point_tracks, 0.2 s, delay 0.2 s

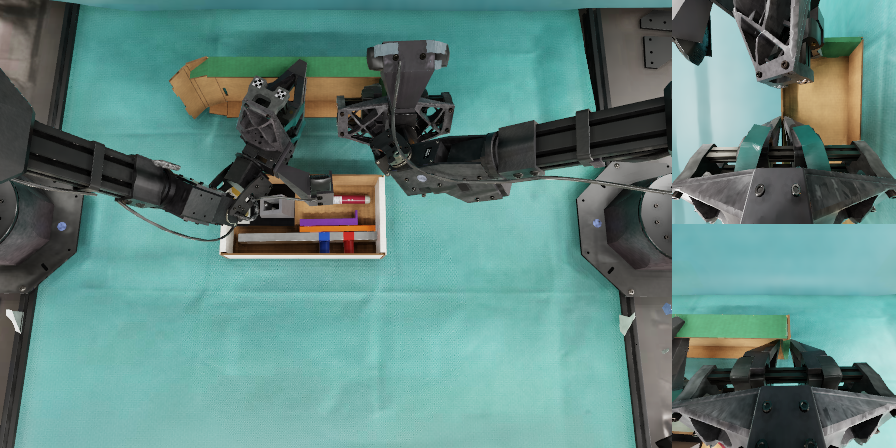R 72 -199 670, -6 -67 74, 100 -4 4, 15. L -47 -200 610, 47 -86 20, -1 22 98, 2. Camera 684, 2 -20 -98
0: (397.9, 130.6, 0.581)
1: (373.0, 89.0, 0.670)
2: (396.4, 88.3, 0.671)
10: (255.8, 149.1, 0.587)
11: (301.4, 79.1, 0.621)
12: (300.4, 70.1, 0.599)

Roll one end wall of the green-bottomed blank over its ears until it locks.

0: (394.7, 133.9, 0.585)
1: (377.6, 91.8, 0.674)
2: (391.0, 91.9, 0.675)
10: (254.5, 149.6, 0.590)
11: (299.6, 80.0, 0.625)
12: (298.8, 72.0, 0.605)
